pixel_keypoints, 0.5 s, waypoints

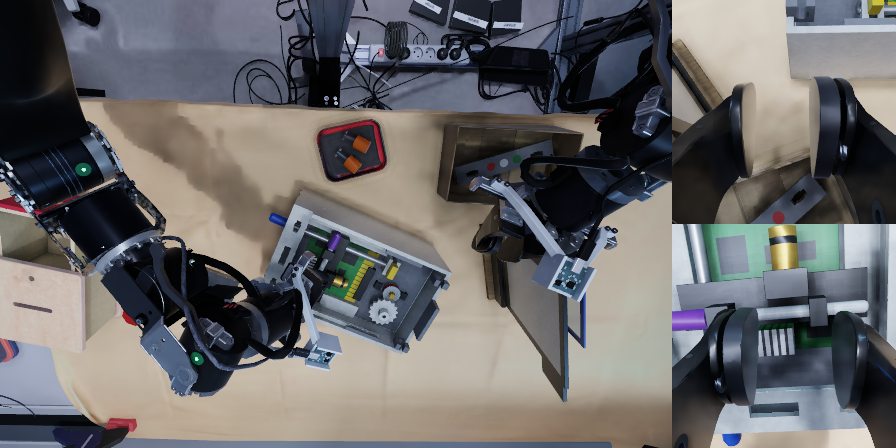R -36 92 482, 42 -10 90, -50 81 32, 36. L 195 29 413, -29 52 80, -92 -37 -9, 25. Camera 553, -2 32 -95

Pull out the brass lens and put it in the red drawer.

R482671496521589505506631501 L740447499638524499673546500
